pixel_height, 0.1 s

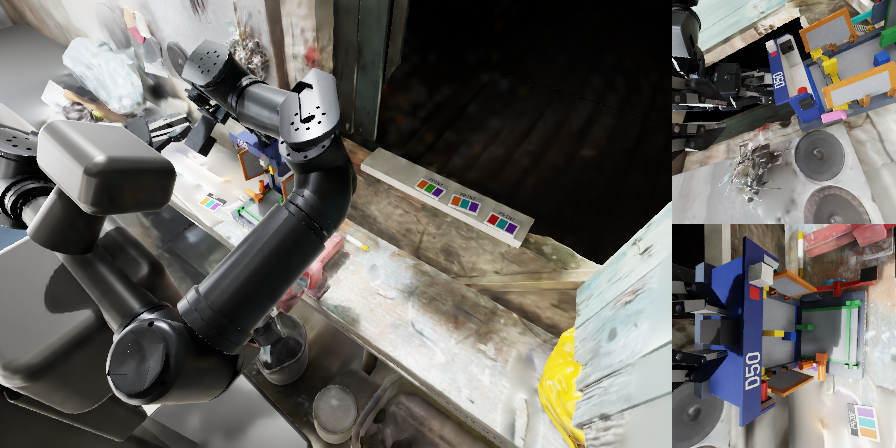R -170 533 719, 33 86 39, -76 0 65, 38. L -348 495 705, 94 -17 31, -35 -34 88, 18. Camera 824, 0 77 64, 100 0 0

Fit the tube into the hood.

R265135292500500501502 L184124330500500500501
